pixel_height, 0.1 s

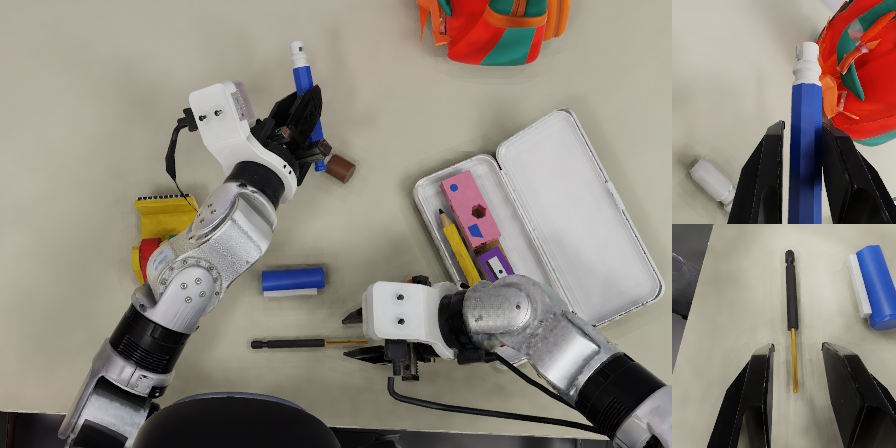R 19 886 148, -82 58 -2, -2 0 100, 24. L -29 823 364, 35 32 88, 74 -67 -5, 16. Camera 913, 0 96 28, 100 0 0

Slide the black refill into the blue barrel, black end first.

R355339029500500501501 L305097090500500500484
